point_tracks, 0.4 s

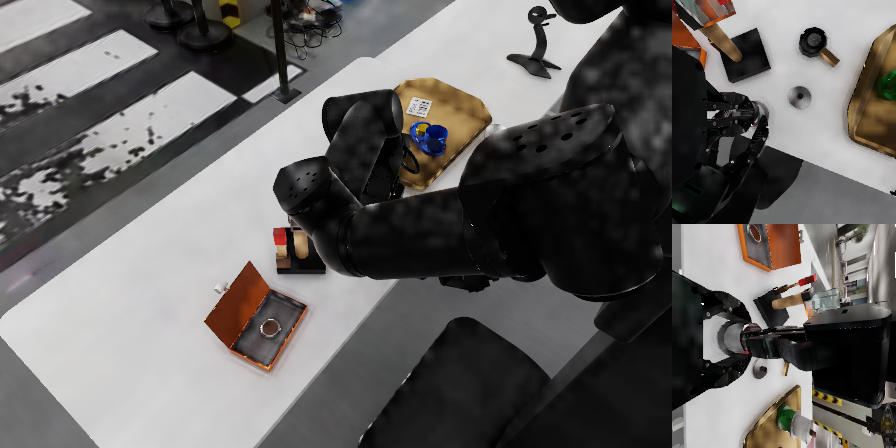R 88 48 1060, -66 -13 74, 64 -60 47, 56. L 87 26 1040, -1 60 80, 94 27 -19, 7. Camera 918, 0 -62 -79
0: (417.8, 254.7, 0.972)
1: (365.1, 256.2, 1.042)
2: (385.5, 235.0, 1.078)
10: (380.3, 200.9, 0.944)
11: (381.6, 237.7, 1.037)
12: (369.8, 234.4, 1.042)

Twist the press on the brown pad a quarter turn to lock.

0: (417.5, 254.0, 0.972)
1: (370.2, 249.7, 1.052)
2: (379.7, 239.8, 1.069)
10: (379.1, 200.8, 0.945)
11: (379.7, 235.7, 1.041)
12: (371.1, 237.8, 1.037)
